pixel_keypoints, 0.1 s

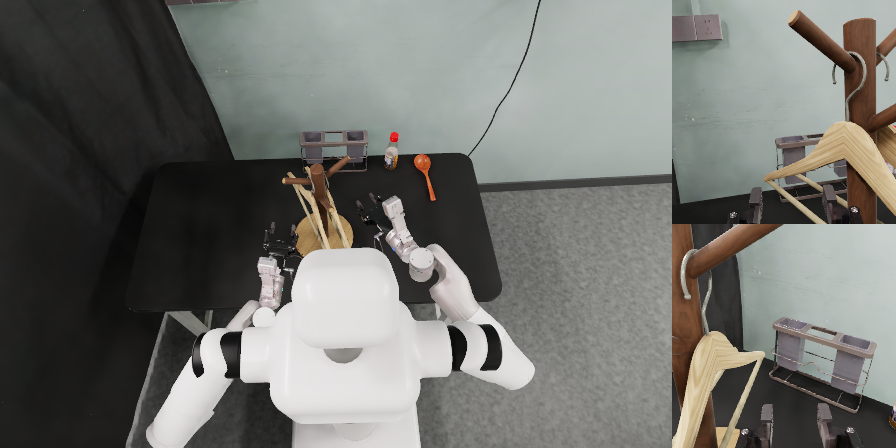R 89 -64 1162, -51 -67 54, 85 -50 18, 36. L -150 15 1137, 13 -93 33, 99 11 -6, 51. Camera 1216, -2 -50 -87

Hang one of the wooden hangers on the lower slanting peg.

R541520477509483477524471478 L442574489460514488437511489
